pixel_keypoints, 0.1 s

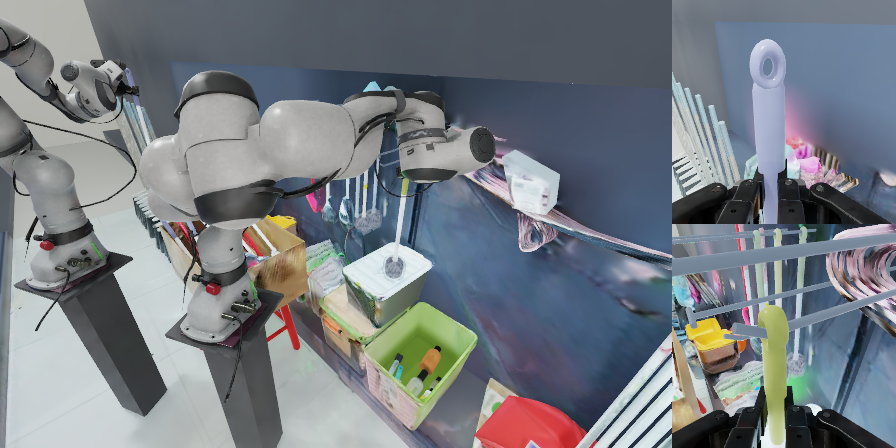R 217 -152 914, -18 -1 98, 98 -12 18, 17. L -922 -599 1374, 0 -21 98, 100 0 0, 12. Camera 1408, 0 -87 -50

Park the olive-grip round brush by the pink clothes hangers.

R591415511571426512577425508 L282296500303306500298306500
